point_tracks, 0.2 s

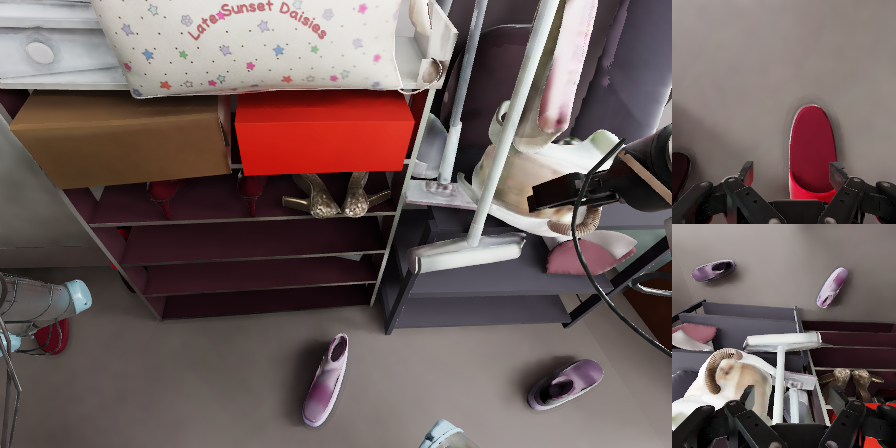R 305 -29 482, -11 17 98, -99 7 -12, 87. L -833 274 1041, -15 47 87, -87 35 -34, 88. Camera 1134, 6 -63 -77
0: (646.2, 176.1, 0.364)
1: (596.4, 200.3, 0.489)
2: (524.4, 205.3, 0.475)
10: (26.8, 306.7, 0.937)
11: (30.5, 325.8, 1.023)
12: (72.4, 309.6, 1.059)

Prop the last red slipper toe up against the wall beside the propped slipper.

10: (9.4, 307.4, 0.936)
11: (14.5, 335.6, 1.008)
12: (57.4, 316.1, 1.051)
